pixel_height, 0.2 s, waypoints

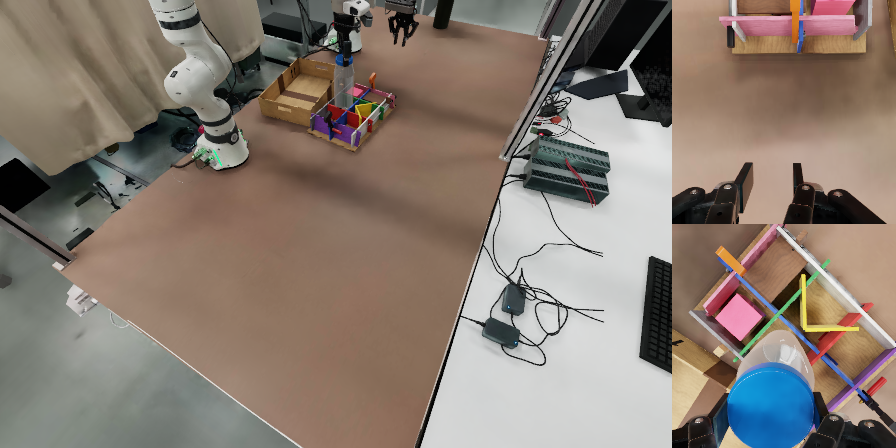R 18 600 1236, 0 100 1, 21 1 -98, 69. L 277 645 1483, -6 99 -9, -84 0 55, 38. Camera 858, -2 81 59, 100 2 0

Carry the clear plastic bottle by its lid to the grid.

R343062252499500499519 L400042213500500500501
